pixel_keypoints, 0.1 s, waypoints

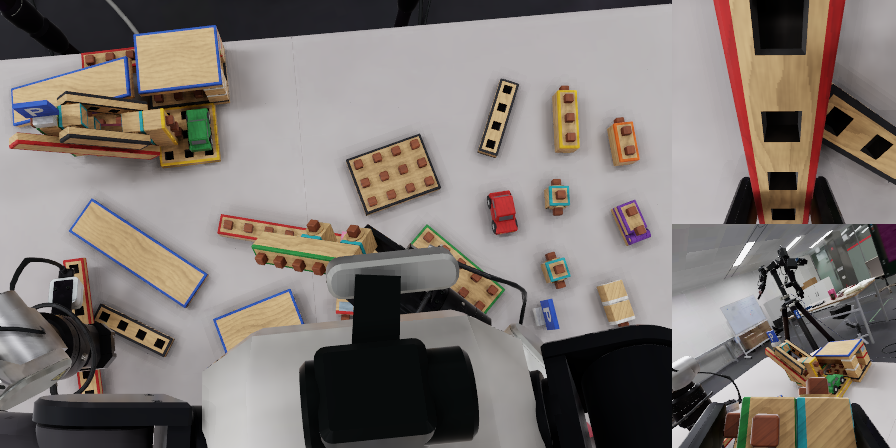R 22 44 994, -80 -60 -3, 48 -66 57, 75. L -382 195 1179, 0 19 98, 99 -13 3, 31. Camera 1224, 0 -15 -99

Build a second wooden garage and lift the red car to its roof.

R590635498506572512527530488 L228694480263695482250700482
